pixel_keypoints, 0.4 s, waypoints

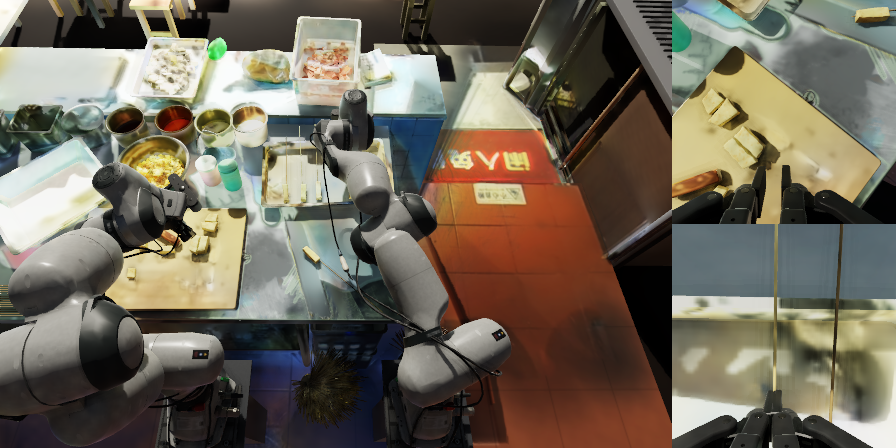R 44 -258 1551, -3 35 94, 100 -6 6, 2. L -417 24 1172, 16 36 92, 64 67 -37, 17. Camera 1255, 3 -50 -86

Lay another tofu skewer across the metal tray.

R512373504506398504515397504 L332489500357517502352507499
